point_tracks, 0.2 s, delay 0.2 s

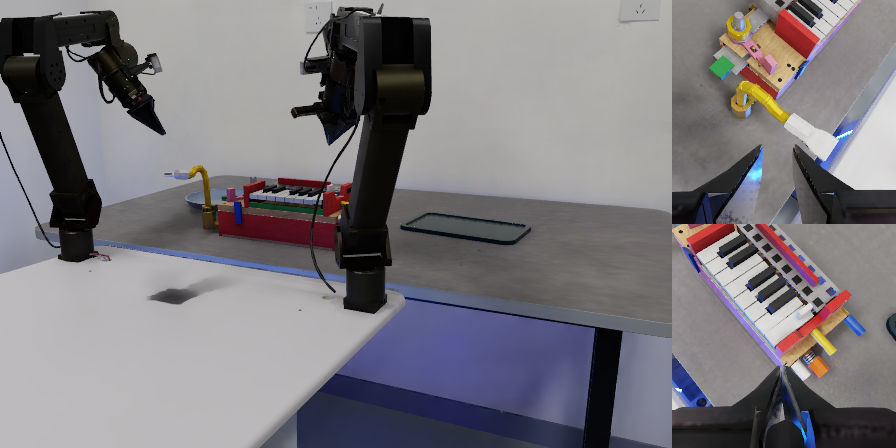R -10 -160 1134, -18 63 76, 91 -18 36, 0. L -379 -201 1291, 59 78 20, 23 7 -97, 19. Camera 371, -1 -97 -26
0: (342.2, 88.1, 1.043)
1: (325.6, 139.9, 1.130)
2: (335.3, 138.5, 1.137)
10: (122.4, 83.8, 1.267)
11: (158.9, 129.5, 1.272)
12: (159.8, 131.0, 1.310)

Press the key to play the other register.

0: (366.7, 104.2, 1.102)
1: (344.4, 158.8, 1.168)
2: (352.1, 157.3, 1.180)
10: (152.5, 88.3, 1.288)
11: (180.0, 138.0, 1.288)
12: (176.4, 141.4, 1.322)
